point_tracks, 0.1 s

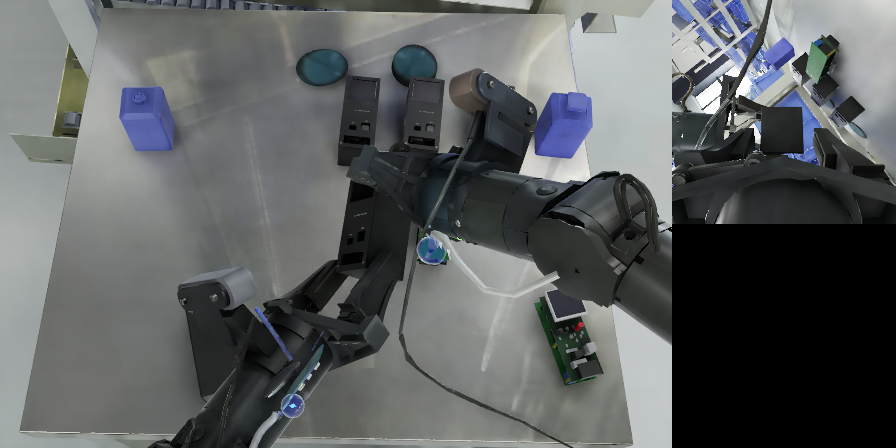R 46 -35 621, -52 -19 83, -76 -33 -56, 43. L 17 43 596, 54 -64 54, -62 13 78, 53. Camera 712, 2 -41 -91
0: (482.5, 206.9, 0.521)
1: (413.4, 196.5, 0.638)
2: (361.7, 170.7, 0.603)
10: (272.9, 381.9, 0.531)
11: (330.0, 277.0, 0.624)
12: (385.2, 270.7, 0.567)

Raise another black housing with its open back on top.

0: (482.8, 206.8, 0.521)
1: (396.6, 187.9, 0.626)
2: (380.3, 179.7, 0.615)
10: (286.9, 357.1, 0.540)
11: (340.1, 255.7, 0.633)
12: (395.5, 246.6, 0.574)
